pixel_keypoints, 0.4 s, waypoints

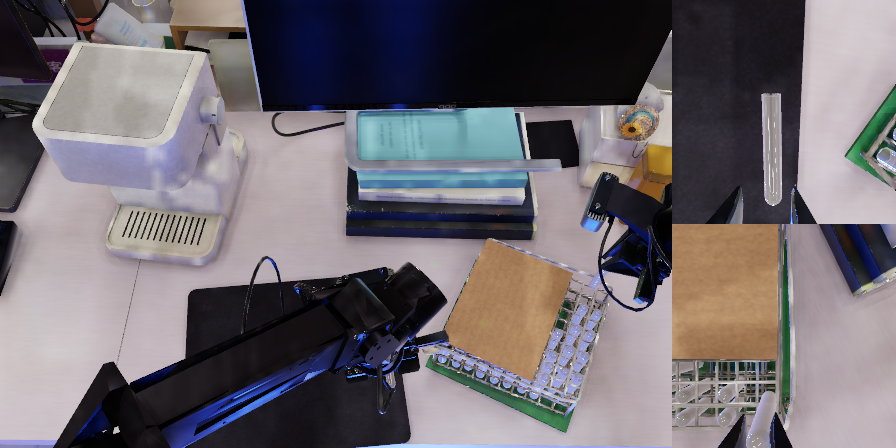R 343 46 812, -37 35 86, 45 -75 49, 10. L 63 176 851, 16 30 94, 97 -20 -10, 22. Camera 866, -4 -54 -84

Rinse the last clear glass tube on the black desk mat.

R850509502769569503774545500 L539683500561697500534705500
